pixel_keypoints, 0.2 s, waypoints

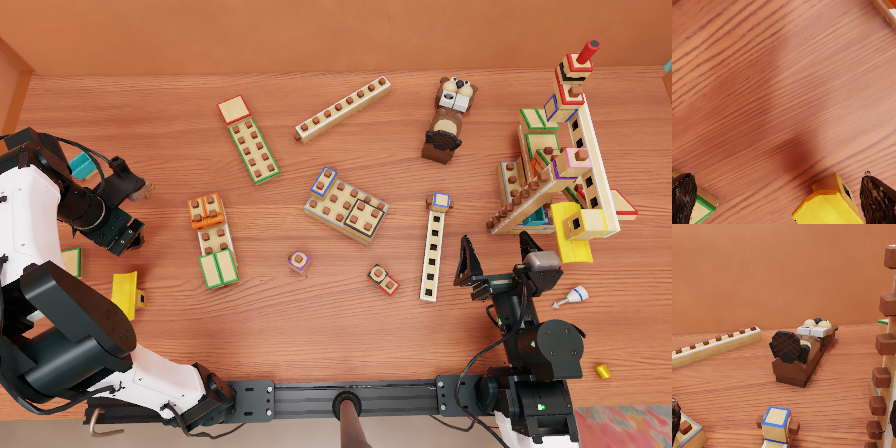R 262 29 635, -11 -92 38, 99 -6 13, 96. L -399 14 719, 0 32 95, 86 49 -16, 82. Camera 796, 0 -34 -94

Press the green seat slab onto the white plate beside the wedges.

R679636500625530500691522500 L232477516298529514250498510
